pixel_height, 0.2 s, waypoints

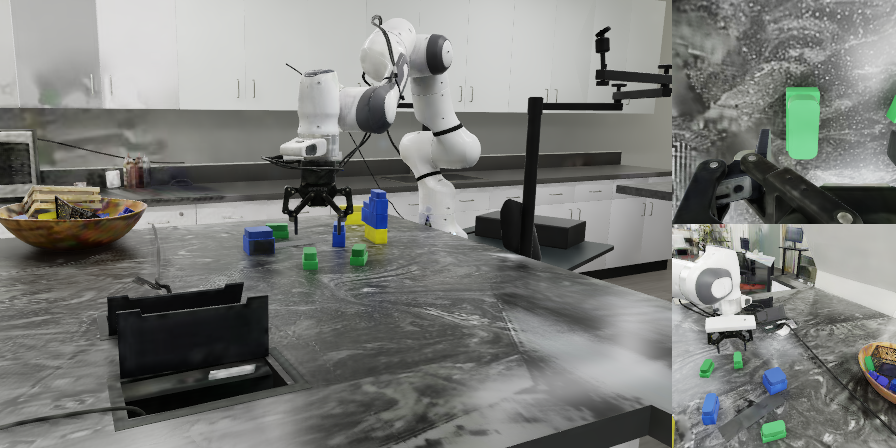R -39 257 1247, -1 100 -1, 100 1 8, 88. Camera 325, 0 18 98, 100 -1 0

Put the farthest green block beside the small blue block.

R311238061501497499500
